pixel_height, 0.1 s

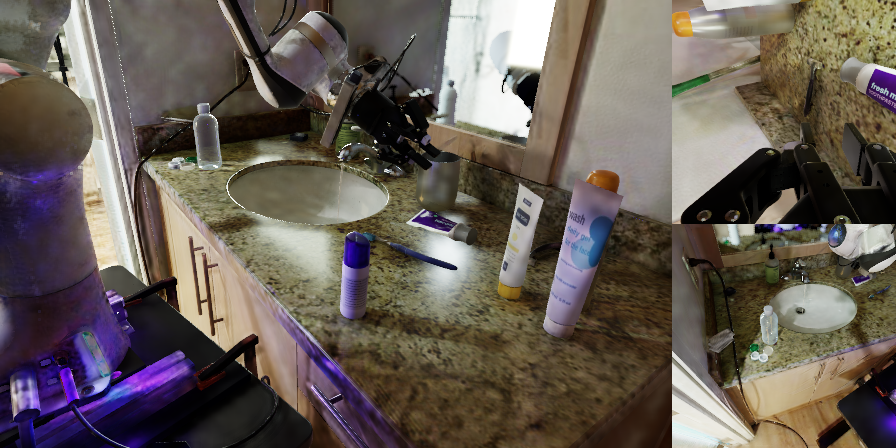R 170 242 776, 71 47 -52, -31 88 37, 28. Camera 379, 1 44 90, 100 -1 0

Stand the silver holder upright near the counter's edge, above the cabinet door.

R453139178533512532499
